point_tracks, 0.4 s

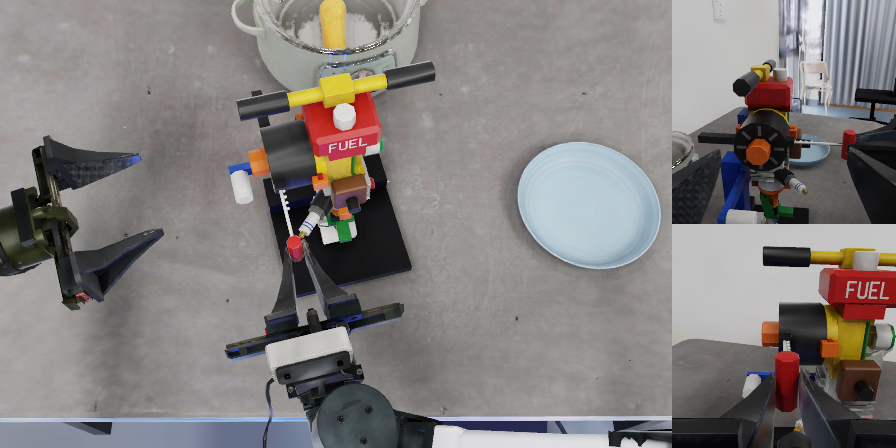R -38 32 660, -25 -89 39, 97 -23 10, 14. L -182 -24 627, 94 -33 12, 35 85 -39, 80. Camera 878, 0 -41 -91
0: (327.0, 377.4, 0.614)
1: (280.4, 261.1, 0.658)
2: (313.9, 253.1, 0.662)
10: (10.1, 240.3, 0.612)
11: (152.5, 244.3, 0.607)
12: (127.3, 153.8, 0.646)

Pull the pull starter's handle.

0: (323.4, 371.0, 0.616)
1: (285.1, 253.9, 0.662)
2: (305.1, 249.4, 0.664)
10: (10.1, 240.2, 0.612)
11: (152.5, 244.3, 0.607)
12: (127.2, 153.7, 0.647)
